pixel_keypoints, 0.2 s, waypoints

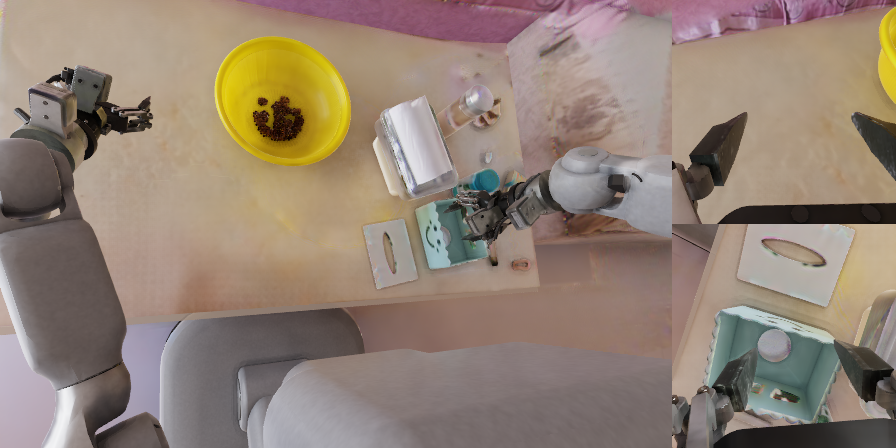R 269 1 869, -41 24 88, -57 -82 -4, 71. L -379 -241 688, -1 -64 77, 92 30 27, 88. Camera 850, 33 -19 -92

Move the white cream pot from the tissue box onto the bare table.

R669482520640528518616477518
